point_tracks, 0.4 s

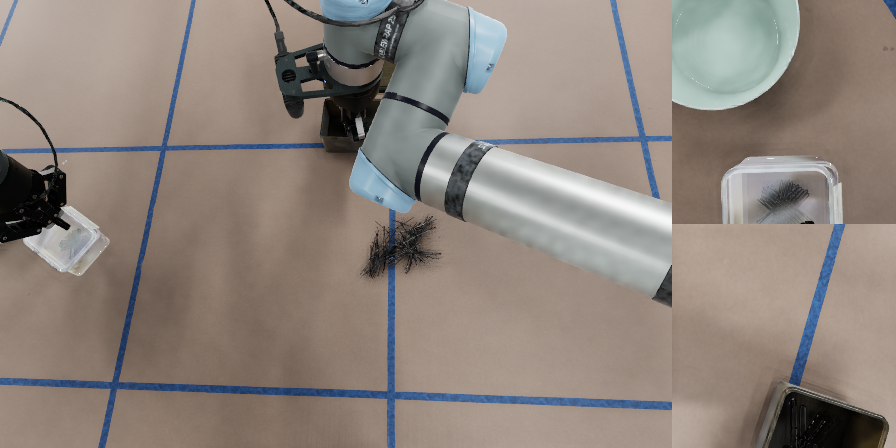R 22 -161 779, 0 25 97, -23 -94 25, 18. L -426 -2 753, 10 38 92, 56 -79 26, 0. Camera 706, -10 -38 -92
0: (352.2, 83.9, 0.663)
1: (352.9, 134.1, 0.775)
2: (347.3, 113.2, 0.784)
10: (3.8, 187.8, 0.643)
11: (65.1, 217.5, 0.756)
12: (55.9, 227.6, 0.751)

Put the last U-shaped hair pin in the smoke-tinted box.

0: (352.8, 82.0, 0.663)
1: (353.3, 132.0, 0.775)
2: (348.0, 112.0, 0.784)
10: (4.1, 188.1, 0.643)
11: (65.3, 217.6, 0.756)
12: (56.2, 227.8, 0.751)
